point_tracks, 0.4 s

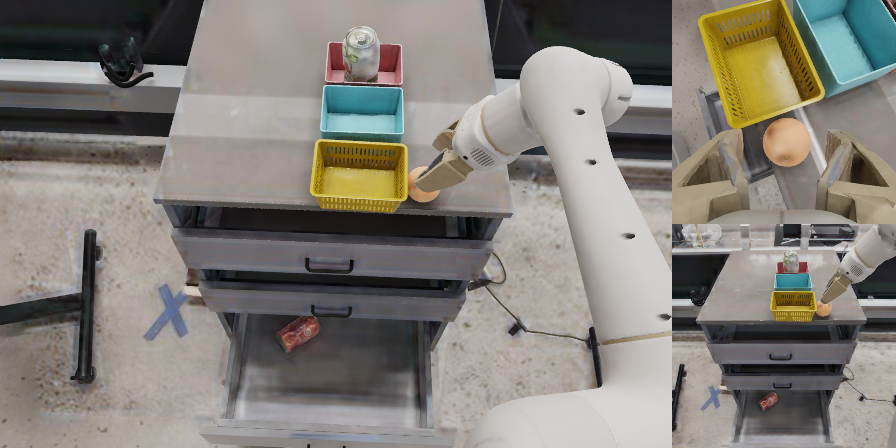R 146 -93 837, -48 22 85, 41 -80 43, 68. Camera 1627, 0 -51 -86
0: (485.7, 136.2, 0.735)
1: (420.5, 185.6, 0.818)
2: (439.8, 142.6, 0.856)

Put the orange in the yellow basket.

0: (515.7, 146.0, 0.748)
1: (446.4, 207.5, 0.817)
2: (458.7, 140.5, 0.870)
